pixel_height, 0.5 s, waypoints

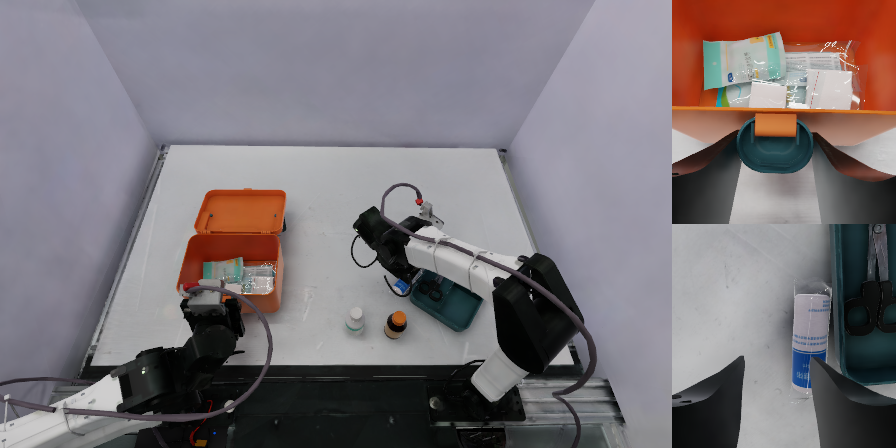R 175 769 396, 39 80 45, 74 1 -68, 44. L -228 733 278, -1 33 94, 100 -2 2, 49. Camera 839, 1 83 56, 100 -2 0

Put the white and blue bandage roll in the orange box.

R405275064491502504499 L225306105499501503456
